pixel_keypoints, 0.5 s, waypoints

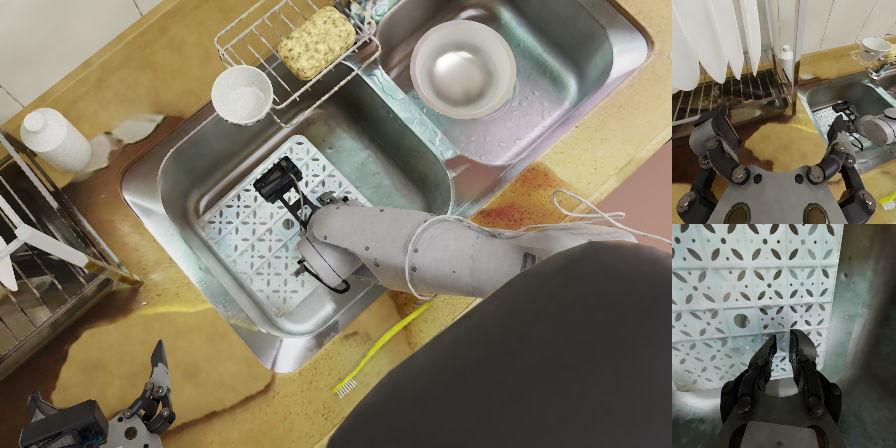R -21 -15 1201, -13 -16 98, 75 -66 -1, 17. L -249 149 780, -38 -81 45, 92 -39 9, 121. Camera 1175, 0 -21 -98

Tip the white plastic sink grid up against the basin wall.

R498511502477510502500478502
